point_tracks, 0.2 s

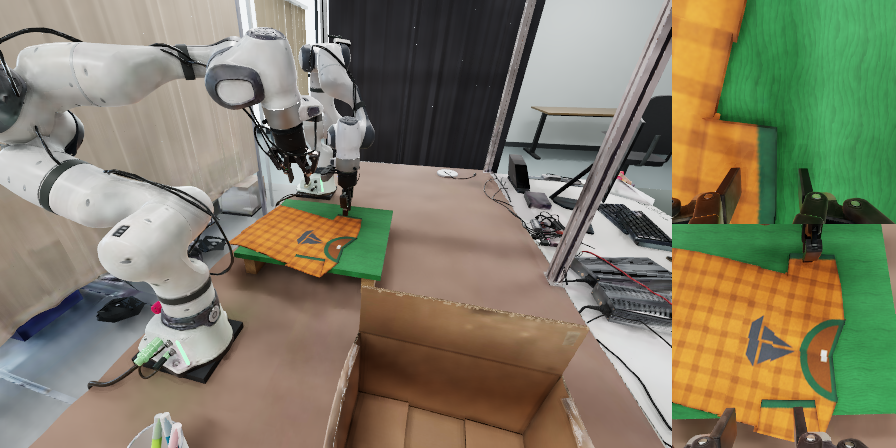R -101 -125 794, 9 65 75, 97 12 -22, 44. L 44 -55 1160, 0 87 49, 25 -48 84, 44. Camera 649, 0 -87 -49
0: (290.5, 141.2, 0.703)
1: (288.8, 177.8, 0.801)
2: (310.5, 179.8, 0.786)
10: (347.2, 182.6, 1.101)
11: (348.5, 207.1, 1.187)
12: (345.0, 214.1, 1.133)

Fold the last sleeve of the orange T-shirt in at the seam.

0: (290.5, 141.2, 0.703)
1: (288.9, 177.8, 0.801)
2: (310.5, 179.8, 0.787)
10: (348.0, 185.4, 1.106)
11: (349.2, 209.6, 1.192)
12: (345.4, 216.5, 1.138)
